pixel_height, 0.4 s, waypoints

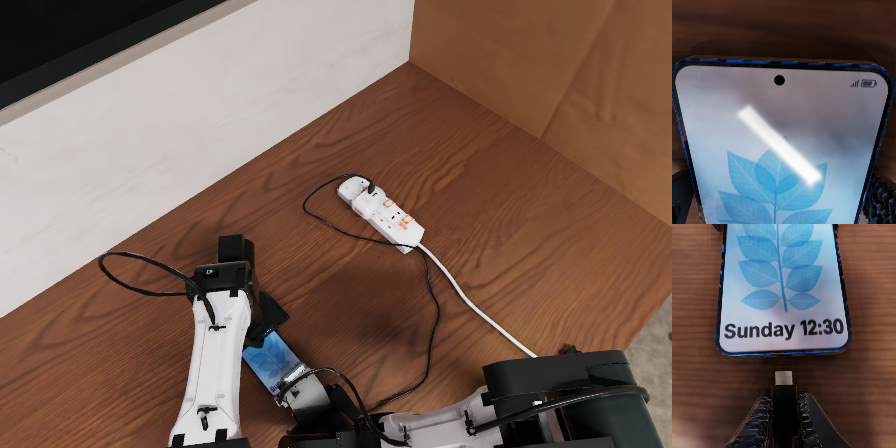R -63 761 116, -47 71 53, 74 -1 67, 11. L -154 770 218, 0 100 -1, 74 1 68, 76. Camera 784, -1 86 51, 100 1 0

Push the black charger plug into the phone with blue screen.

R301396017499500499489 L255339014500500500484
